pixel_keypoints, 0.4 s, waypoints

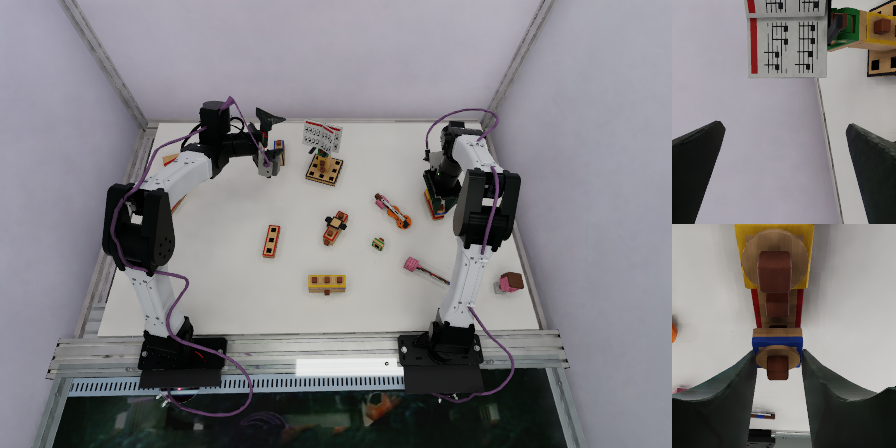R 299 -46 1044, -3 48 88, 98 -15 11, 31. L -144 -231 959, 87 -19 45, -16 76 63, 87. Camera 928, 2 -48 -88

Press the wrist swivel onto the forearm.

R615443507599479508605477505 L401375498445398501447339496
